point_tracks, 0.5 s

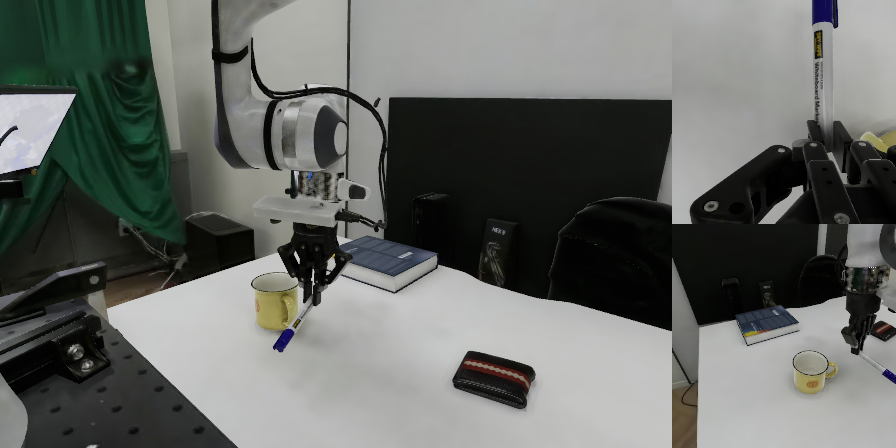R -41 126 749, -5 98 17, -92 -12 38, 15. Camera 441, 0 -96 -28
0: (315.3, 228.6, 0.728)
1: (321.3, 298.7, 0.742)
2: (303.3, 295.0, 0.756)

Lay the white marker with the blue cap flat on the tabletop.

0: (321.6, 258.8, 0.693)
1: (319.7, 333.9, 0.694)
2: (308.5, 331.4, 0.701)
